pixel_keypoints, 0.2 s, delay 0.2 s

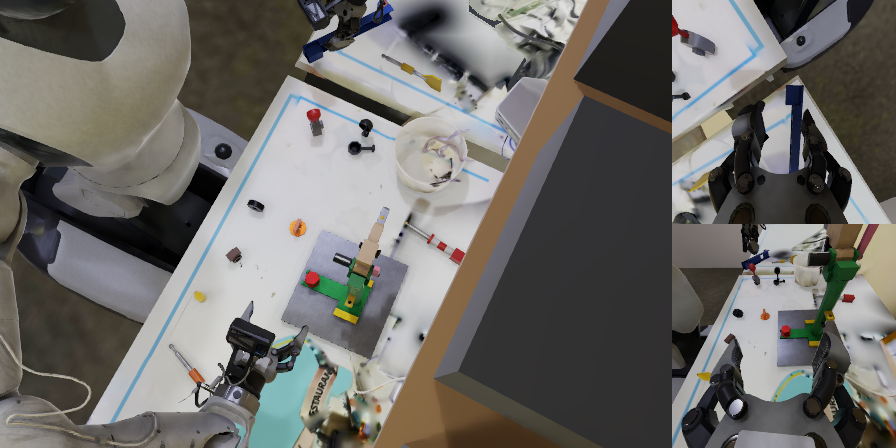R -96 158 1045, 38 -77 51, 91 40 -8, 99. L -17 -400 1291, -44 49 75, -50 -83 25, 47. Camera 1199, 0 -29 -96

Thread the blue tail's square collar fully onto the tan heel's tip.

R413729500413614500478658499 L515151504482199504496230505
